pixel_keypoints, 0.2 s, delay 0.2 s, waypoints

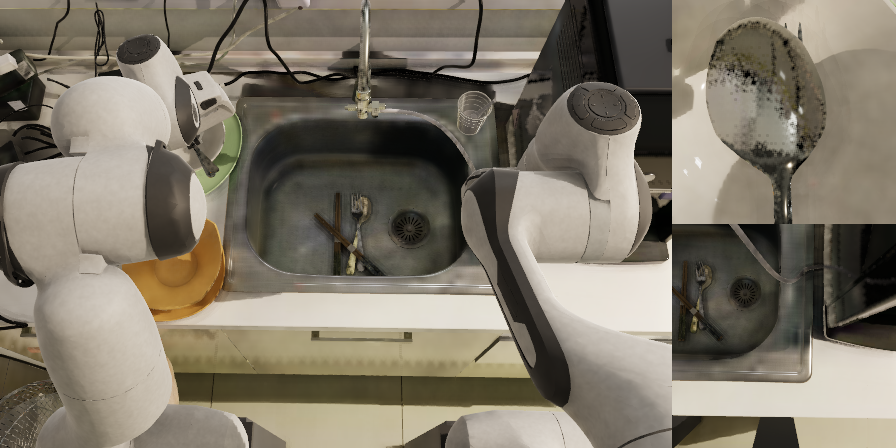R 272 -20 862, 4 34 94, 100 -1 -3, 78. L -282 -161 1195, 7 38 92, 86 -49 13, 7. Camera 1343, -1 -38 -92

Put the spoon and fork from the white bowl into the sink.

L339331488360378490351384490
